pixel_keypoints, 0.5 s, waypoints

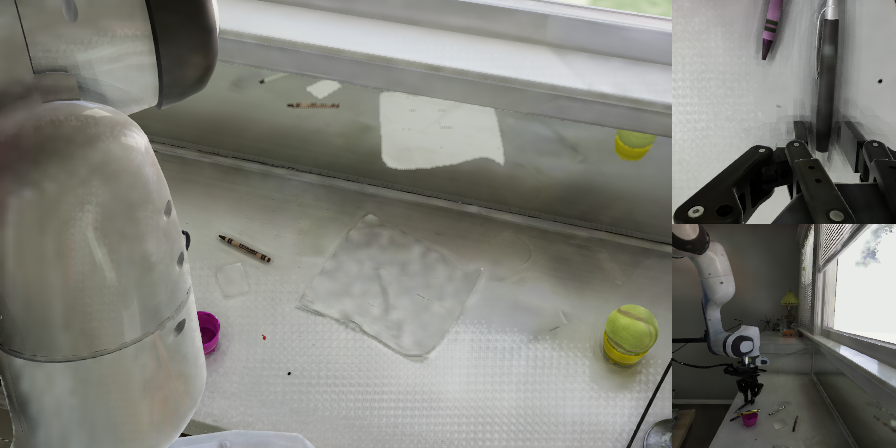R -333 141 1034, 1 67 74, -68 55 -49, 32. Camera 873, 0 -67 -74

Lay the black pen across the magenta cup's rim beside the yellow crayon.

R229573498260649490248664505
